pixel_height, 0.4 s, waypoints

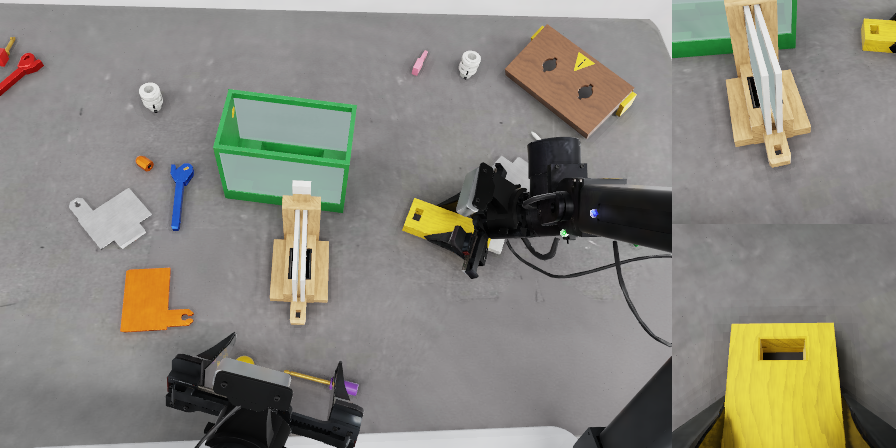R 183 691 365, -67 70 27, 38 1 93, 48. L -24 582 143, 24 50 83, 96 -2 -27, 113. Camera 704, 5 89 46, 100 -5 0

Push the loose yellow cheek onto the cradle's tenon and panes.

R454208091500494490455 L277291169447504503501
